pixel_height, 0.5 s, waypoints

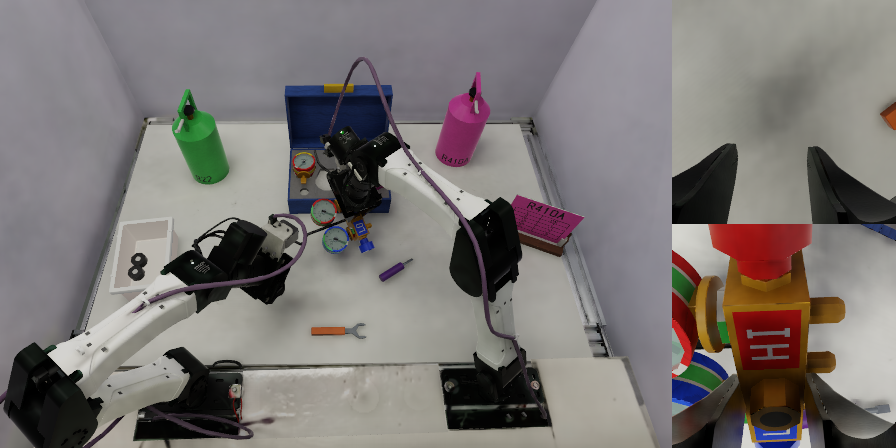R 45 812 529, -16 94 30, 90 2 43, 30. L -125 828 362, 42 80 42, 79 -10 -61, 35. Camera 939, 0 85 52, 100 0 0

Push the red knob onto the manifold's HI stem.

R345236103465567494470 L274283110499500500499
